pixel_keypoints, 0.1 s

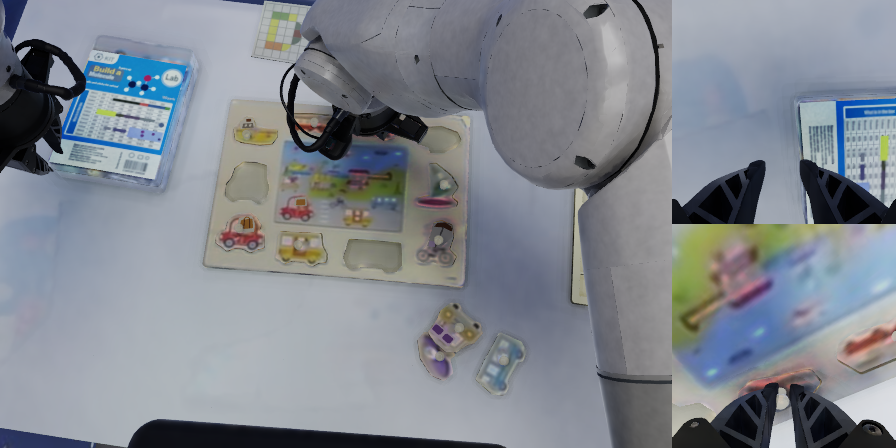R 52 -129 863, 12 15 98, -83 -53 18, 10. L -315 -74 758, 0 33 94, 25 -91 32, 24. Camera 794, 0 -33 -94

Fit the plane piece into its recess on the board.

R534300503548354504534343501 L168320500224377499211423501
